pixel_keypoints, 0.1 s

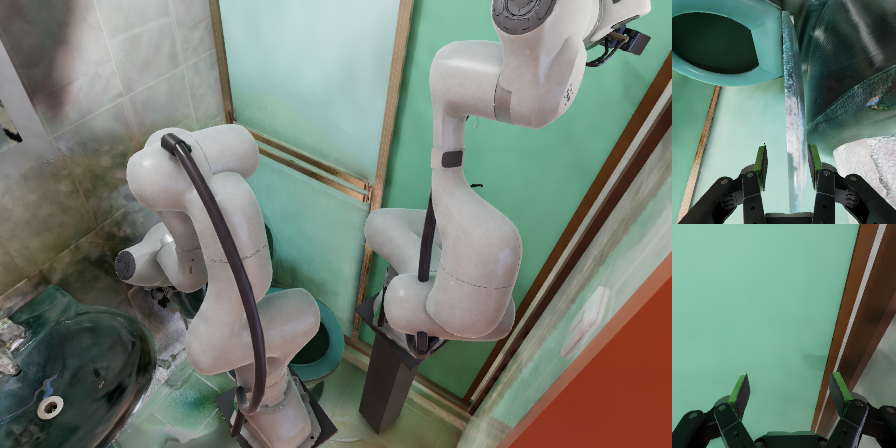R 428 -307 740, 67 -21 71, 68 55 -48, 87. L -377 143 1382, 31 15 94, -85 -40 34, 47. Camera 1137, 5 -69 -73

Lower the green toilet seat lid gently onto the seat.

R744202500734195501801232498 L352571519369570515381582519
